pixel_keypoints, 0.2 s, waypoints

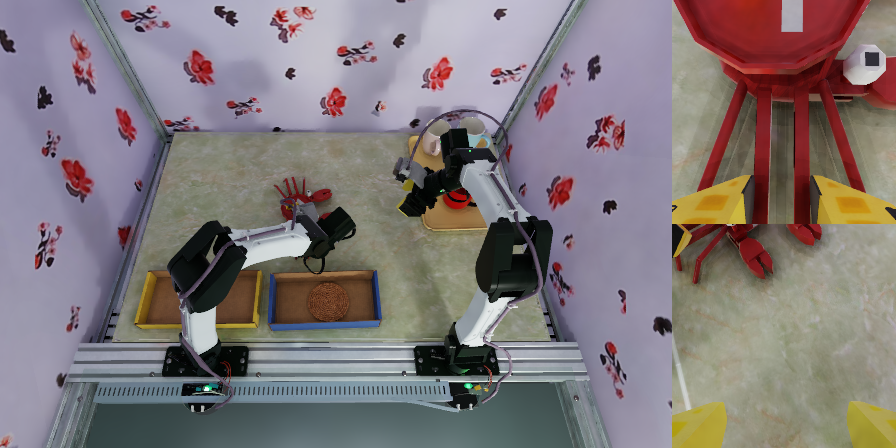R 178 -70 964, -60 24 77, 32 -81 50, 61. L -74 43 1022, -18 -4 98, 95 -27 16, 28. Camera 949, 1 -51 -86

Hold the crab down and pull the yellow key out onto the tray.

R605438500564480498571442502 L467540491475534491461535497
